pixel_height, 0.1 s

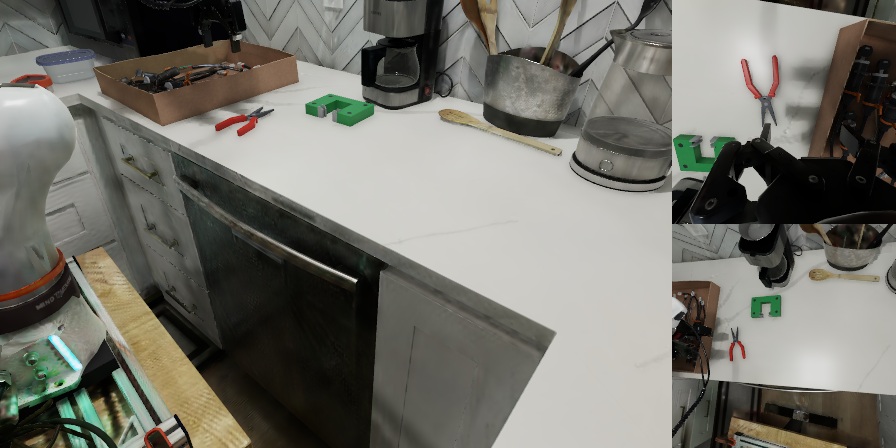R -265 238 1026, -1 100 -1, -81 0 59, 84. Camera 392, -1 58 81, 100 2 0

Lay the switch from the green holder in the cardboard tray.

done
